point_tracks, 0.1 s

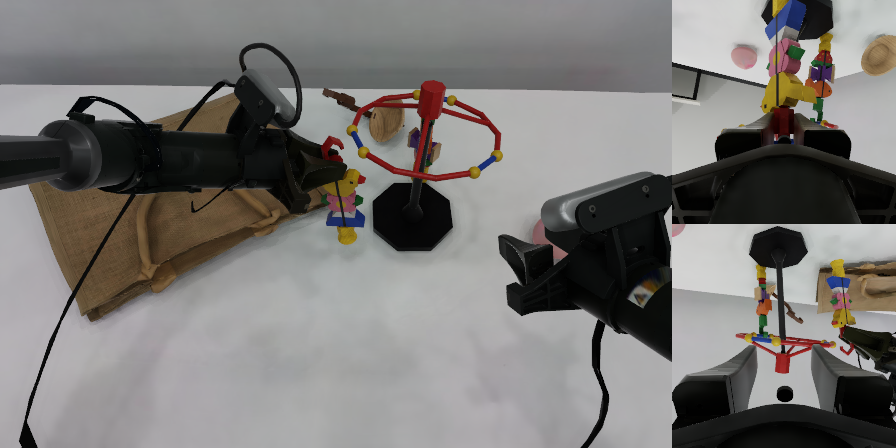R 186 14 522, -33 -34 88, -92 30 -23, 44. L -6 -70 645, 84 -3 53, -41 -68 61, 17. Camera 698, -2 -54 -84
0: (636.1, 296.9, 0.416)
1: (561.3, 229.0, 0.529)
2: (504.3, 250.0, 0.515)
10: (233.2, 161.4, 0.581)
11: (324.2, 154.4, 0.656)
12: (337.3, 174.1, 0.634)

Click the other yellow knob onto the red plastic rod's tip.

0: (636.1, 296.9, 0.416)
1: (561.8, 228.8, 0.530)
2: (503.7, 250.2, 0.515)
10: (234.1, 160.4, 0.583)
11: (328.0, 157.5, 0.653)
12: (335.1, 167.6, 0.640)
